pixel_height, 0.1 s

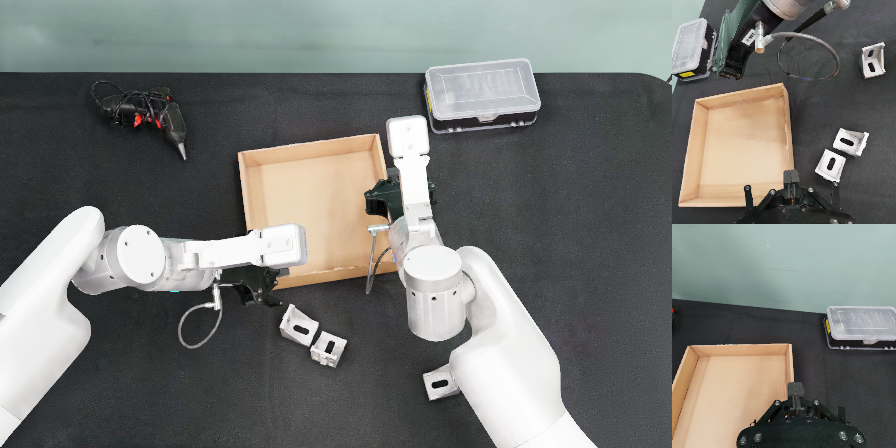R 73 958 528, -11 53 84, 99 -2 14, 0. L -71 978 408, 60 75 28, 13 25 -96, 0. Camera 1088, 0 90 43, 100 0 0

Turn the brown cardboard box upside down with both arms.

R395174131499500500528 L278270106498500500528
